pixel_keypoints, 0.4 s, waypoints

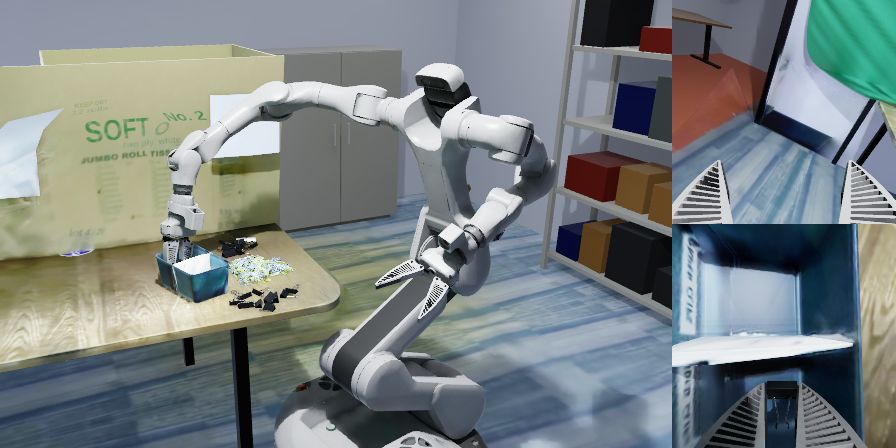R -470 149 1873, -10 99 10, -70 0 -71, 30. L 144 175 1445, -73 55 -41, -68 -51 52, 119. Base. Camera 816, 0 -94 -34

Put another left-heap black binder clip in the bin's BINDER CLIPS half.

R345516498351576500332577495 L598569500 B500500500
